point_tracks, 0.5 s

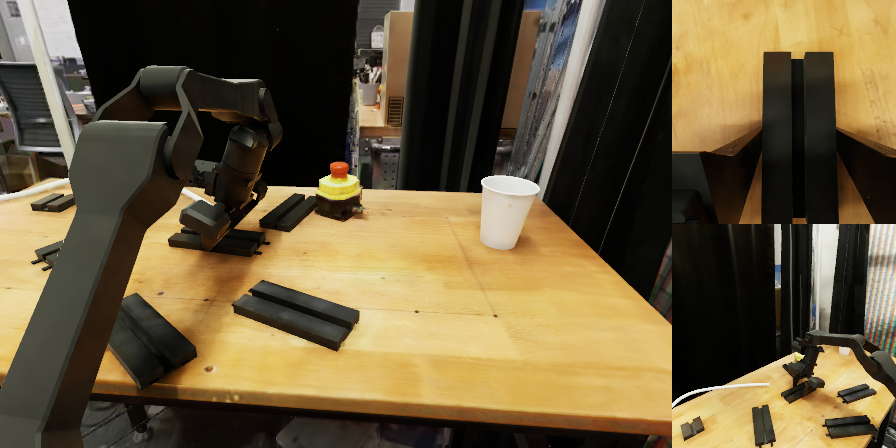R -202 21 662, -40 78 47, 23 -41 88, 59. Camera 325, 1 -90 -43
0: (237.6, 177.3, 0.605)
1: (205.7, 247.1, 0.627)
2: (229.1, 226.7, 0.697)

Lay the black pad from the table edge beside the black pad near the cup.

0: (237.2, 175.3, 0.604)
1: (202.1, 248.1, 0.617)
2: (231.3, 222.8, 0.704)
